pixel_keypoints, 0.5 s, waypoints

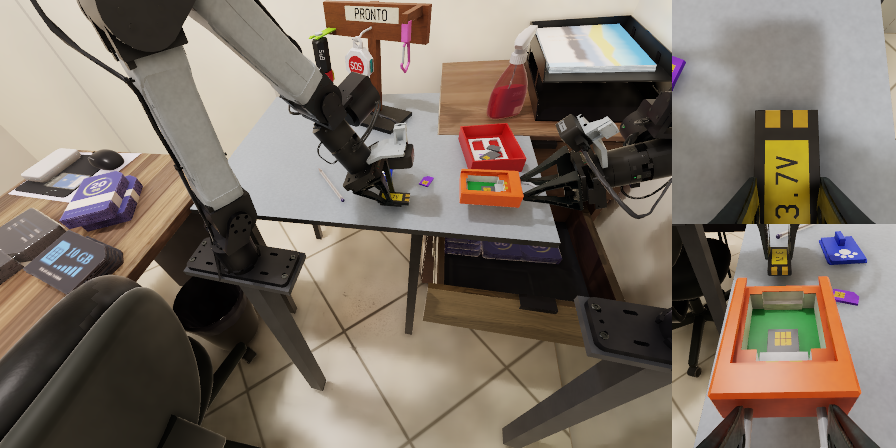R 334 -64 520, -82 19 54, 25 -73 63, 40. L 104 -61 611, 65 61 45, -25 73 -63, 29. Camera 438, -14 -67 -73

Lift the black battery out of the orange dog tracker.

R786414501694450525692439476 L515397510550472510554450503
